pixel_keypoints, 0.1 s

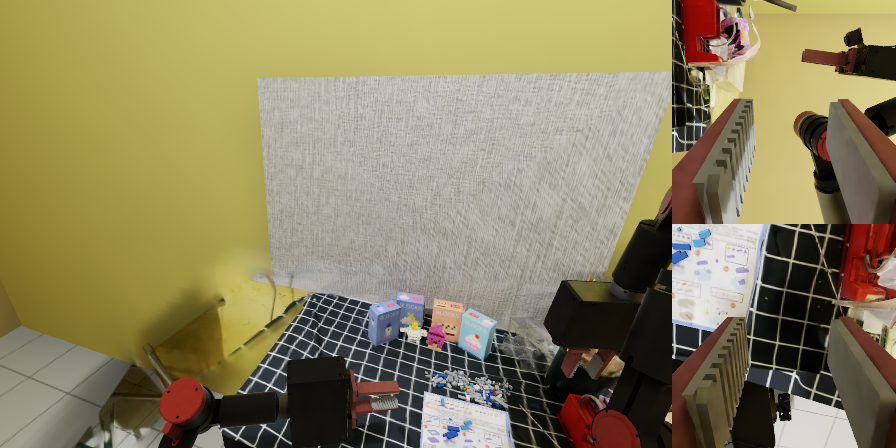R 389 229 507, 1 87 50, 100 4 -9, 30. L 86 273 510, 99 -4 10, 0 -92 -38, 27. Base. Camera 663, 0 -92 -38

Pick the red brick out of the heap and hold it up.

R775633501725713501761717500 L478766500554741502552770498 B510500502
